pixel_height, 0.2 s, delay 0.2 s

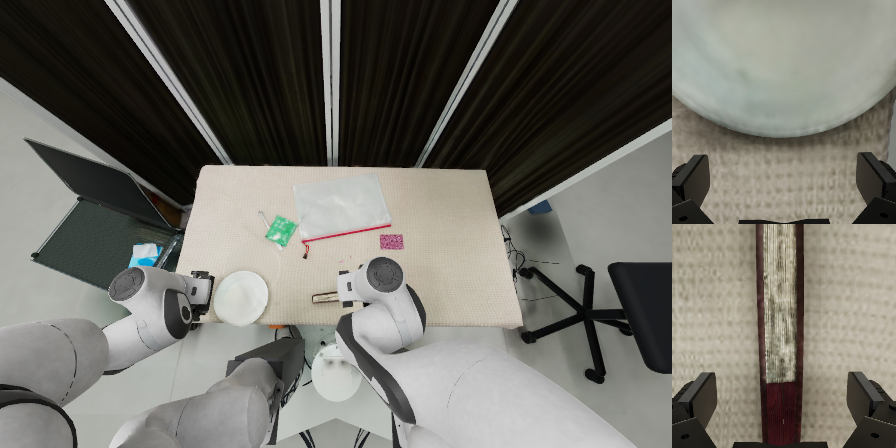R 92 790 74, -1 100 0, -12 0 99, 74. L -415 825 60, 0 100 0, -1 0 -100, 85. Camera 866, 0 93 36, 100 0 0

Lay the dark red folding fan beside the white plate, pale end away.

R361293038500500500500 L207297041500500500501
